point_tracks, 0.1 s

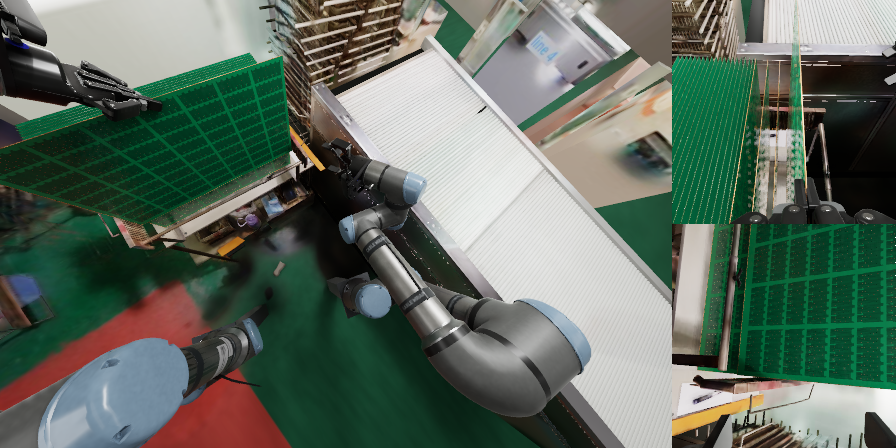R -33 -223 625, -78 -44 44, -17 -53 -83, 88. L -390 -256 402, 48 -21 85, 60 79 -14, 3. Camera 674, 16 -24 -96
0: (356.1, 168.0, 0.572)
1: (329.4, 169.4, 0.670)
2: (322.6, 142.4, 0.581)
10: (55.2, 79.4, 0.299)
11: (156.1, 108.2, 0.400)
12: (151.0, 100.5, 0.403)

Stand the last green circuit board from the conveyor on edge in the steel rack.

0: (356.1, 168.0, 0.572)
1: (329.4, 169.3, 0.670)
2: (322.6, 142.3, 0.581)
10: (71.3, 92.3, 0.320)
11: (163.2, 116.0, 0.420)
12: (158.9, 109.6, 0.423)
